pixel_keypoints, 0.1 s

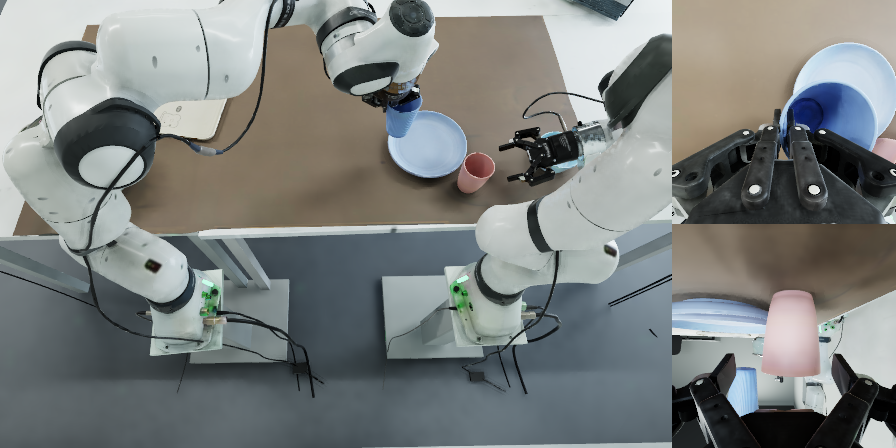R 435 -156 988, -91 23 36, 8 92 -37, 88. L 122 -279 903, 3 9 100, 100 -6 -3, 8. Camera 930, 0 -40 -92

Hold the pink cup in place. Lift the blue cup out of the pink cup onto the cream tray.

R728382471670377475683435468 L535292511534323511526325510
